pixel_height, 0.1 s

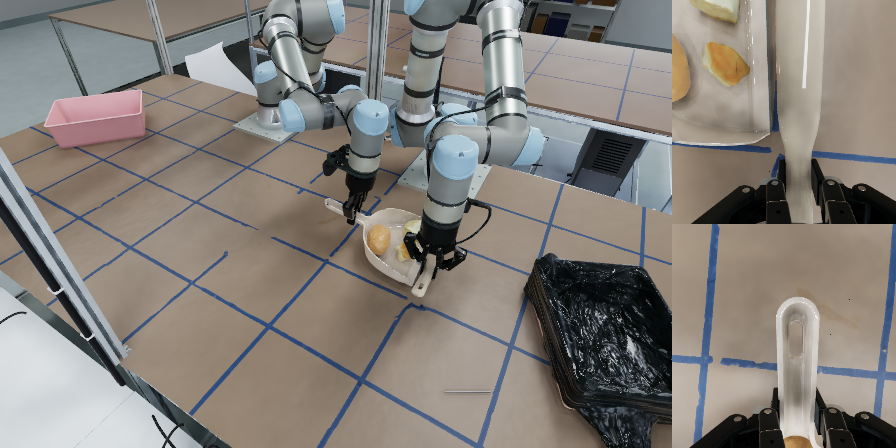R 49 685 820, -10 99 5, 44 0 90, 30. L 213 664 605, 0 100 1, 90 0 -44, 26. Camera 763, 0 65 76, 100 0 0

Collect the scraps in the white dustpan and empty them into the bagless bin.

R353210103495500491470 L436266119500500500474
